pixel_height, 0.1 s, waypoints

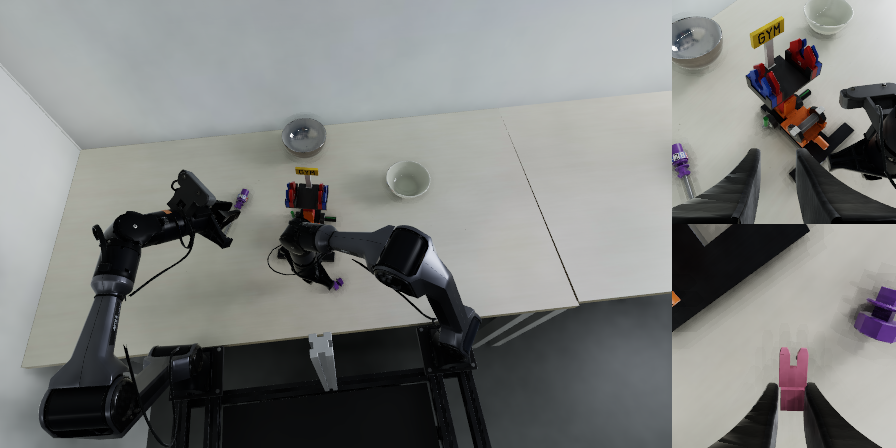R -83 947 351, 2 100 -4, 77 -4 -64, 14. L -237 703 411, 52 65 55, 69 6 -72, 21. Camera 998, -1 88 47, 100 1 0

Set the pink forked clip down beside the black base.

R295279043500499500486 L229211295500500501499
